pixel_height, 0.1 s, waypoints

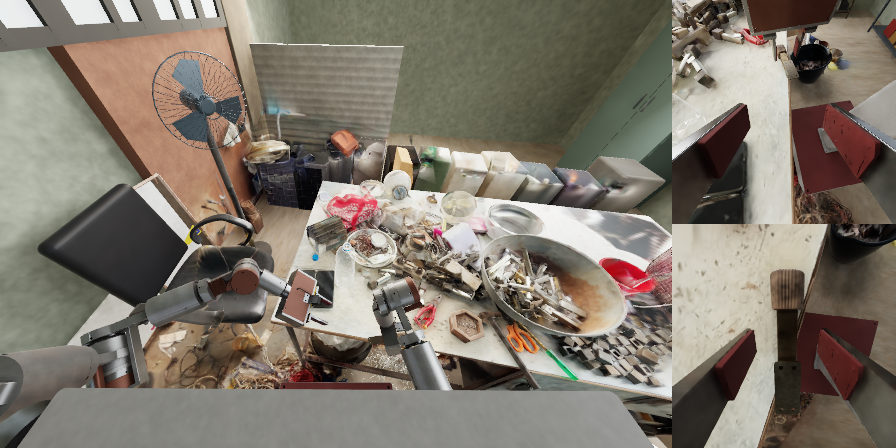R 190 821 267, 26 96 3, 12 0 -99, 52. L -35 725 311, 75 65 -14, -18 0 -98, 61. Base. Camera 863, 0 70 71, 100 0 0

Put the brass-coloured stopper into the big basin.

R389338024501500501498 L326313137500500500498 B500500500
